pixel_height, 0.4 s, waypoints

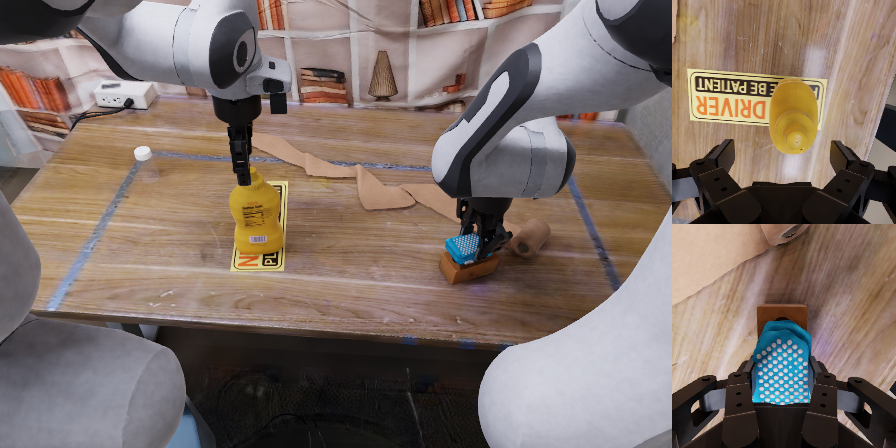R 273 654 619, 0 100 0, 37 0 -93, 41. L -145 533 685, 0 100 1, 10 1 -99, 85. Camera 731, 2 70 71, 100 -3 0

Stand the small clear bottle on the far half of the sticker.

R473247063501500500460 L205151180499500500500
